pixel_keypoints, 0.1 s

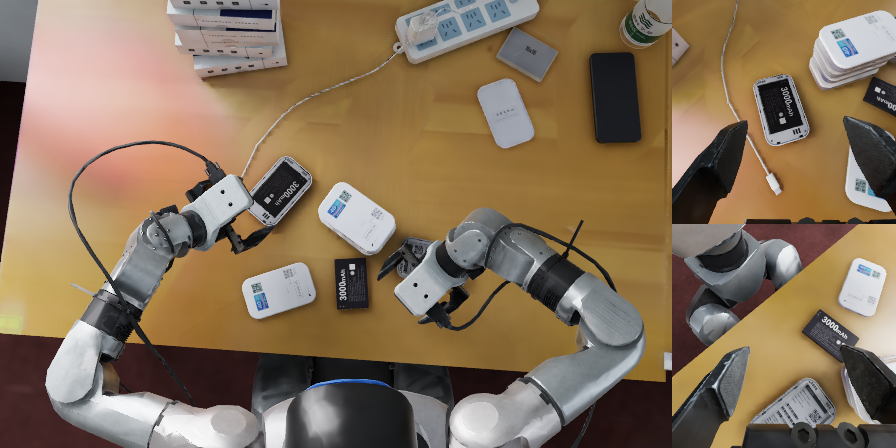R 94 104 1025, -51 52 68, -67 -74 6, 77. L -119 -27 1040, 63 -29 72, 54 83 -14, 77. Camera 1115, 0 -14 -99

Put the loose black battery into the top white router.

R578545490580633508516582504 L351509501435517501398429501
